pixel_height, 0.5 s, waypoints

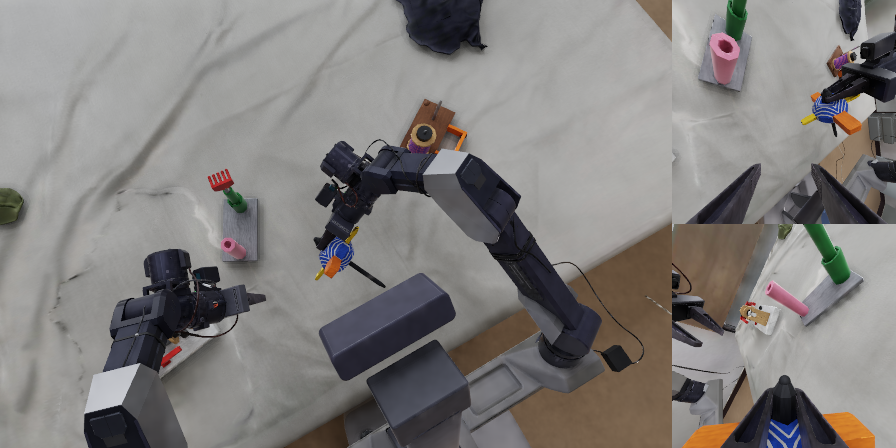R -27 915 162, -55 63 -55, 21 74 64, 20. L -161 855 38, 56 82 15, 80 -58 19, 49. Camera 1070, 0 98 21, 100 0 0

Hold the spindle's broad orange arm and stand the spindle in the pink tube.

R323242154500500500480 L286282224482480490501
